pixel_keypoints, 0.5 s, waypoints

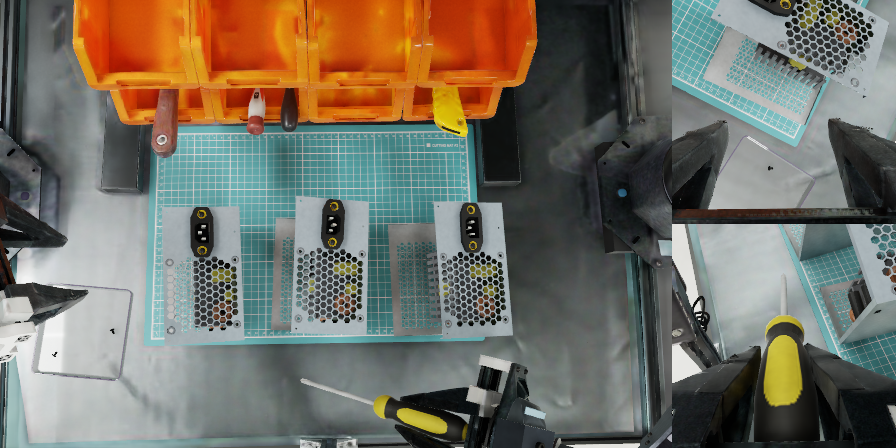R 79 195 606, -84 -11 53, 25 -95 20, 25. L -253 41 551, 53 5 85, 48 81 -34, 55. Camera 806, 2 -16 -99

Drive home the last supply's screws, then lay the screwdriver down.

R652812662551780652555755642 L112569500244620499216513502
